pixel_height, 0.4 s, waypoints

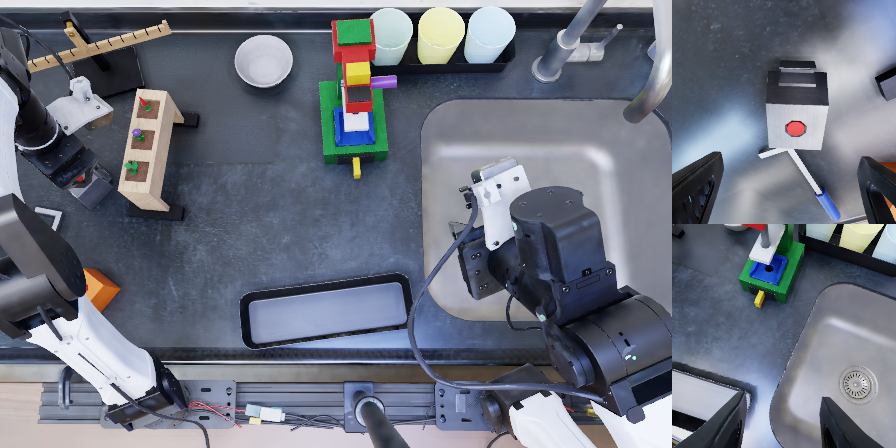R 159 627 156, -23 79 57, 93 0 37, 43. L -408 788 289, -10 99 -9, 77 2 -64, 79. Camera 885, 0 97 24, 100 0 0

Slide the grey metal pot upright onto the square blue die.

R473225258500500500501 L071168079500500500499
